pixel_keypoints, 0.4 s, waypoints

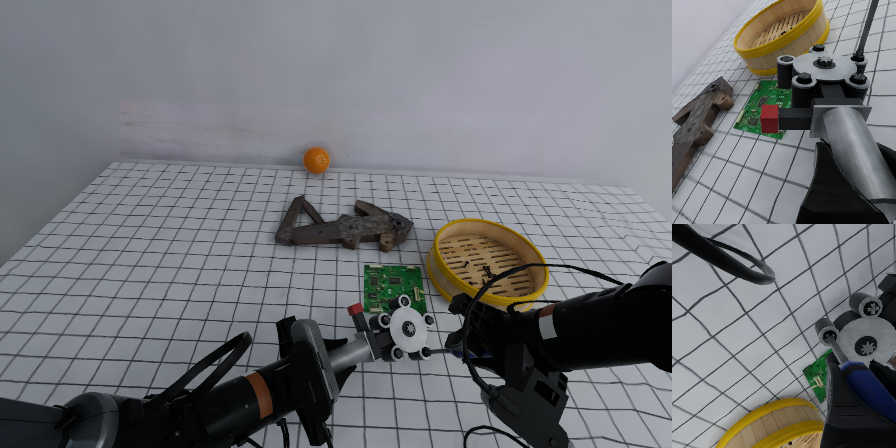R 161 160 391, -34 41 84, -77 -64 0, 20. L 9 184 424, 72 -5 70, 34 90 -29, 29. Camera 512, 4 -73 -68

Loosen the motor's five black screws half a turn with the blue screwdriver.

R730672446640693460629676460 L432754499510708508505686488
